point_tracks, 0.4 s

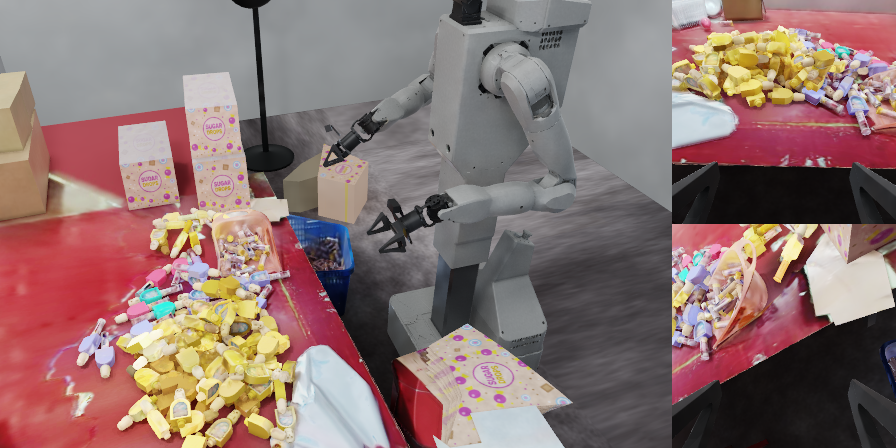R -33 -225 2191, -75 65 15, 5 -18 98, 89. L 122 50 1797, -88 47 -4, -33 -55 77, 89. Base. Camera 1298, 0 -83 -56
0: (351.5, 140.8, 2.173)
1: (326.0, 163.8, 2.138)
2: (327.9, 161.6, 2.245)
10: (411.4, 222.0, 1.802)
11: (369.7, 230.6, 1.838)
12: (383.6, 251.4, 1.755)
base: (0.000, 0.000, 0.000)

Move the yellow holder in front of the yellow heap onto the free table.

base: (0.019, 0.000, 0.000)
